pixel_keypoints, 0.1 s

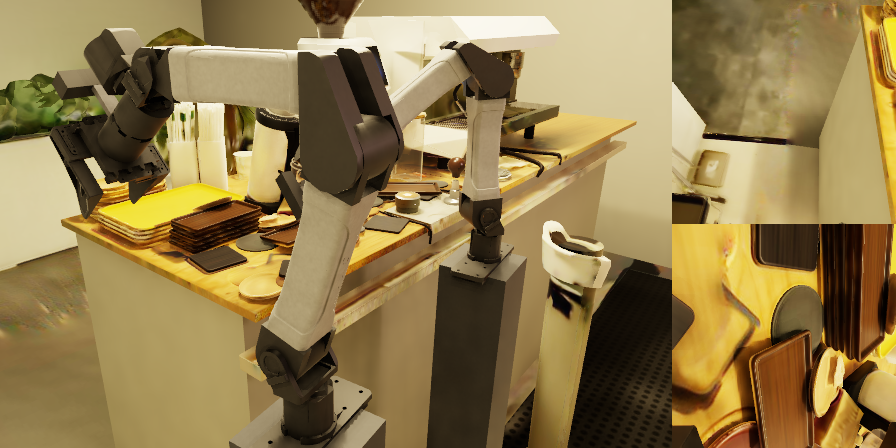R -47 -25 1167, -55 49 68, -47 -85 23, 38. L -319 -28 775, -63 45 64, 56 -30 77, 74. Camera 481, 0 -93 -36

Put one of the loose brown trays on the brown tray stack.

R510446503489509505474472505
